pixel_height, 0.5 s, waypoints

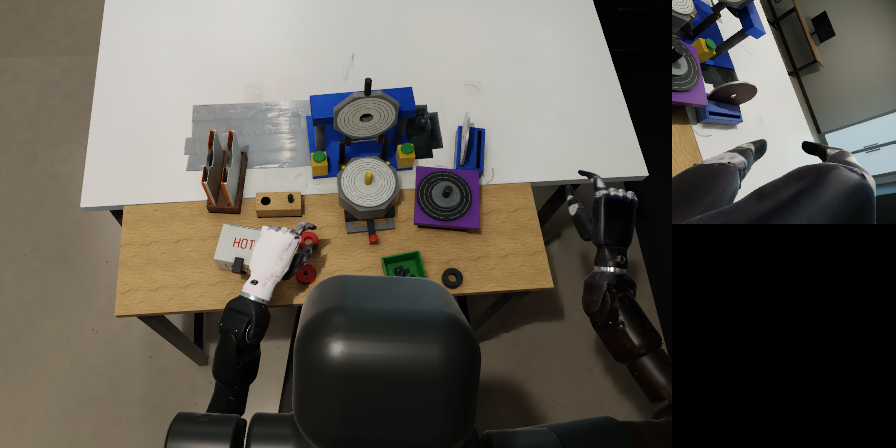R 448 923 486, -41 26 87, 33 -85 41, 28, tips -19 83 182, -20 130 191, -27 87 128, -44 92 126, -64 97 121. L -34 1035 417, 66 55 51, 5 -70 71, 29, tips -2 102 164, -4 154 169, 13 111 115, 30 104 112, 46 110 111. Camera 1180, 1 92 40, 100 -1 0

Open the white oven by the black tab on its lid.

R575181256500498501506t500501500i500499500 L272275107545466503506t500501500i500499500
